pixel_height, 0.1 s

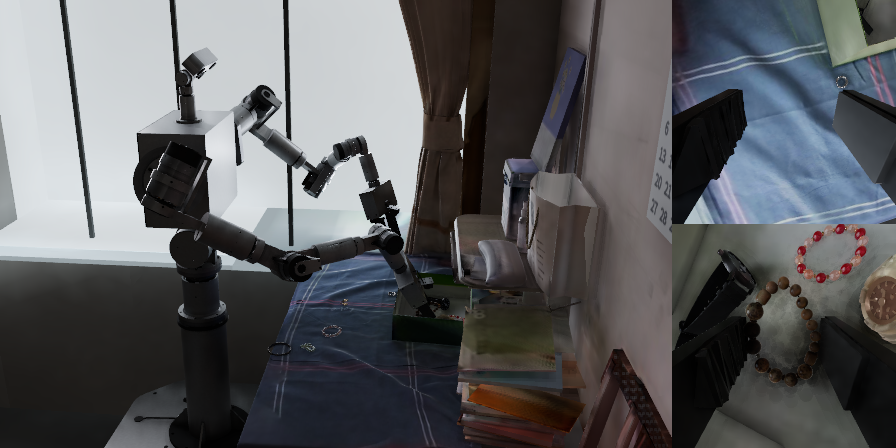R 248 886 1754, 48 84 26, 13 23 -97, 50. L 166 778 2017, 31 94 -16, -45 -1 -89, 64. Camera 921, 0 34 94, 100 0 0

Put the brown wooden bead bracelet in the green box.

R426309032500500500463 L391237143500500500501
